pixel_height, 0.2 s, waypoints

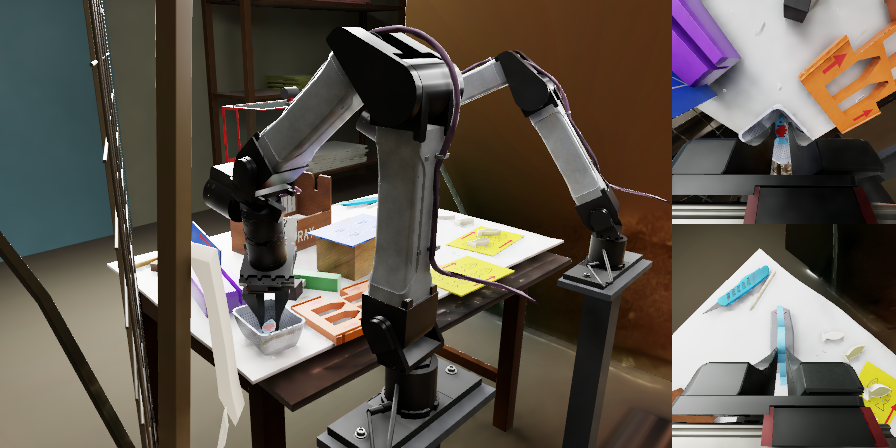R 151 334 1343, 9 60 80, 99 -1 -11, 11. L -103 397 764, 2 94 34, 100 0 -5, 20. Camera 427, 0 31 95, 100 1 0

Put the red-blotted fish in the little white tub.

R397186094500500500517 L270318030500500500515
